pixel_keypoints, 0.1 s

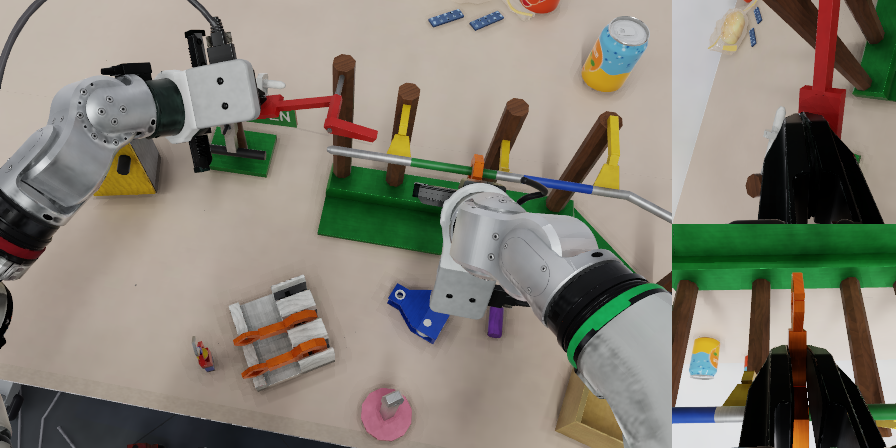R 133 -19 591, 12 -17 98, -98 -17 9, 9. L -80 -127 588, 65 -24 72, 16 97 18, 0. Camera 662, 0 -46 -89

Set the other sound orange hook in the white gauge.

R626534526628466510607462508 L317330500423327500419297500
